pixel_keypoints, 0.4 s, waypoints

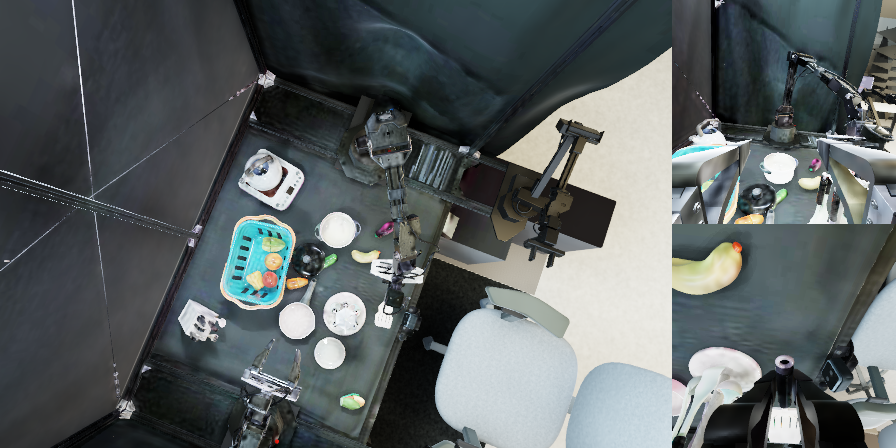R 168 179 1355, -8 47 88, 98 21 -3, 11. L -133 321 1142, 34 -94 6, 93 33 -15, 61. Camera 1478, 0 -12 -99

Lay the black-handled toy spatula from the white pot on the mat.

R564588548553611541559613541 L433752500463694500435677500
